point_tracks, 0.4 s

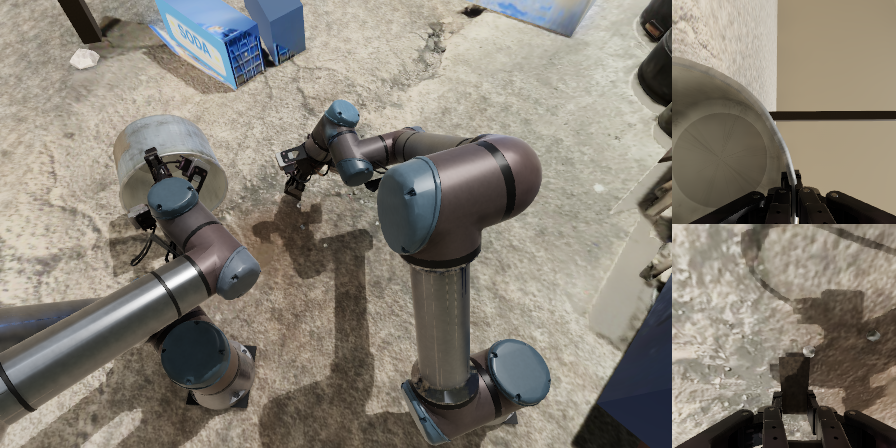R -134 -106 1094, -50 48 72, -6 81 -59, 26. L -407 -156 844, -51 -73 47, 0 -54 -84, 4. Camera 944, 1 -53 -85
0: (308.4, 162.6, 1.008)
1: (290.7, 181.5, 1.107)
2: (288.5, 193.5, 1.080)
10: (169.5, 191.0, 0.788)
11: (150.9, 150.2, 0.833)
12: (155.4, 157.8, 0.854)

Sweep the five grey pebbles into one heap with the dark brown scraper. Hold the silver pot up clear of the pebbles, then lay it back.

0: (293.9, 166.7, 1.000)
1: (275.0, 189.1, 1.088)
2: (274.5, 194.6, 1.076)
10: (169.5, 191.0, 0.788)
11: (151.3, 151.0, 0.835)
12: (155.0, 157.3, 0.852)
